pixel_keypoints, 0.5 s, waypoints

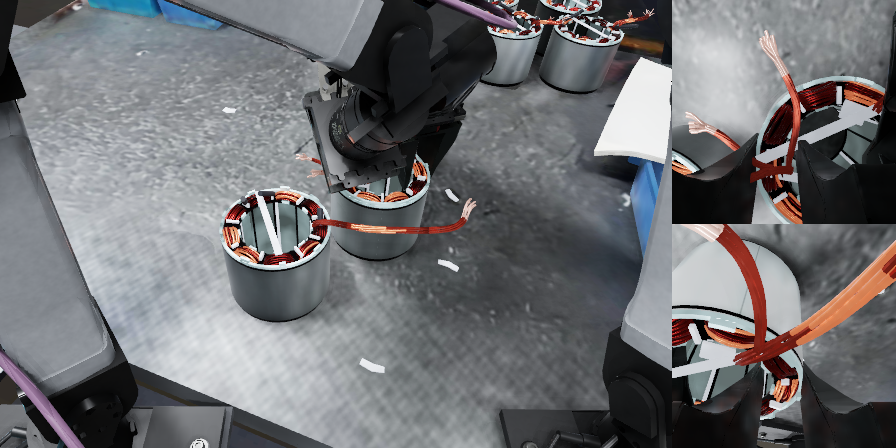R 90 -60 584, -9 66 75, 92 -24 31, 25. L 9 -53 566, -23 2 97, 94 -26 23, 25. Camera 456, 2 -70 -71

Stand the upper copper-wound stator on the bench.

R619283523577416528621404520 L514400524511418522464428518
